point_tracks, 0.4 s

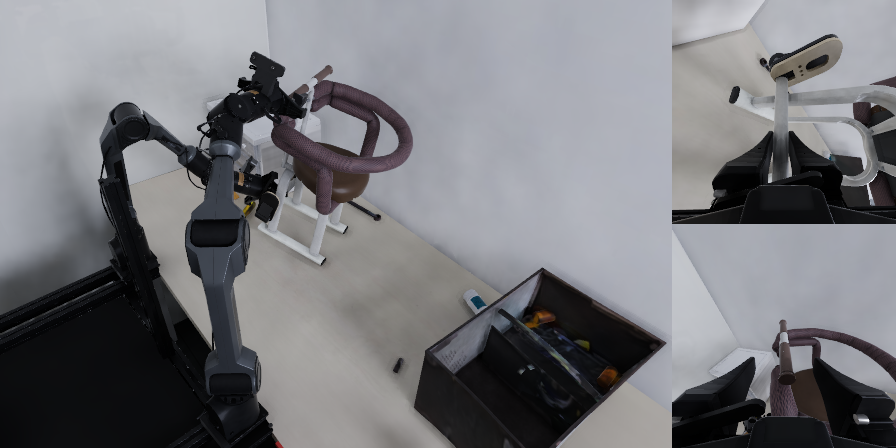R -107 -299 1102, 43 -42 80, 85 48 -20, 75. L -162 -86 1453, 80 22 56, 59 -44 -67, 18. Camera 953, 0 -79 -61
0: (258.8, 102.6, 1.006)
1: (270.9, 81.7, 1.111)
2: (306.1, 99.8, 1.092)
10: (244.6, 184.1, 1.386)
11: (284.6, 191.7, 1.441)
12: (277.9, 197.9, 1.466)

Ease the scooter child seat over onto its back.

0: (264.7, 103.4, 1.045)
1: (275.1, 82.5, 1.150)
2: (309.4, 99.0, 1.131)
10: (244.4, 184.6, 1.387)
11: (282.2, 194.5, 1.450)
12: (278.6, 197.7, 1.463)
